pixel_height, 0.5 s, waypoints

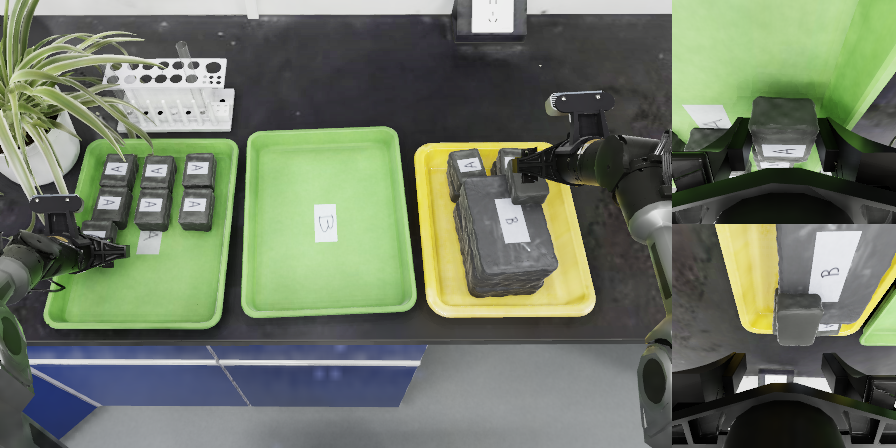R 318 702 484, -3 82 58, -100 0 -6, 80. L -412 857 417, -3 86 50, -100 -2 -3, 53. Camera 896, -1 88 48, 100 1 0

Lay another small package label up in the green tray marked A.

R554162194500500500501 L098255031496504498459
